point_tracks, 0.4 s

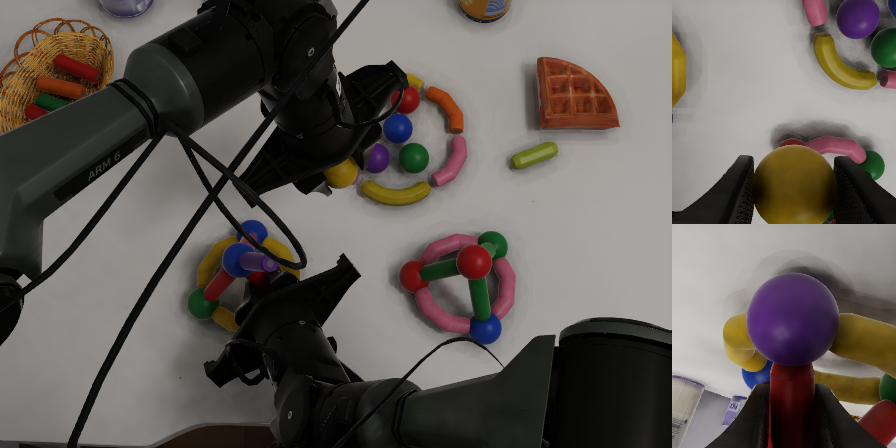R -69 60 786, -29 -40 87, -77 63 3, 17. L 2 -49 710, 19 35 92, 79 -61 7, 33. Camera 805, -1 -36 -93
0: (296.0, 350.1, 0.681)
1: (280.8, 273.1, 0.785)
2: (252.0, 296.7, 0.786)
10: (307.7, 103.4, 0.600)
11: (361.2, 150.6, 0.712)
12: (314.3, 186.7, 0.708)

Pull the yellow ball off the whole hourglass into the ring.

0: (297.9, 348.6, 0.683)
1: (277.9, 276.2, 0.787)
2: (258.8, 291.8, 0.788)
10: (316.8, 57.7, 0.665)
11: (366.5, 108.4, 0.775)
12: (342.7, 142.1, 0.769)
